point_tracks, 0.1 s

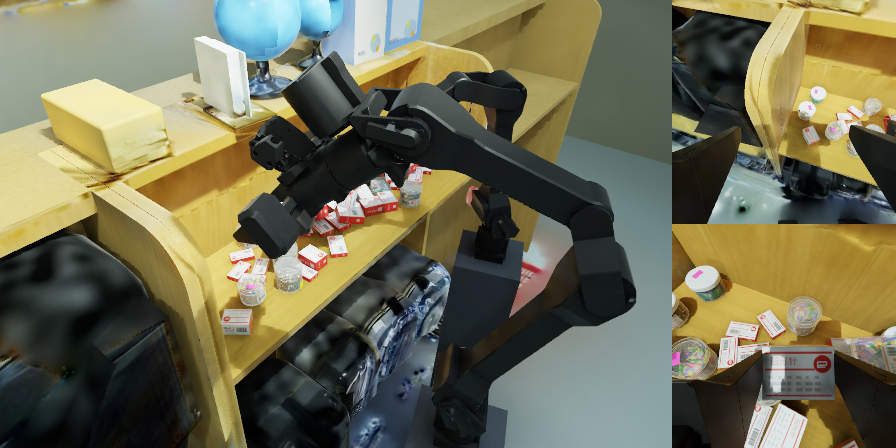R -103 -21 999, -70 44 56, 25 -58 77, 48. L -96 -11 604, -72 35 59, 35 -55 76, 86. Camera 697, 0 -80 -60
0: (326.2, 185.9, 0.932)
1: (281.1, 223.4, 0.973)
2: (291.8, 205.0, 1.025)
10: (327.8, 175.6, 0.533)
11: (278.7, 193.9, 0.644)
12: (238.7, 239.1, 0.564)

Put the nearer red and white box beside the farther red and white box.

0: (303.6, 195.2, 0.915)
1: (259.1, 232.4, 0.958)
2: (270.3, 214.8, 1.006)
10: (327.6, 175.6, 0.533)
11: (278.5, 194.1, 0.644)
12: (238.6, 239.2, 0.564)
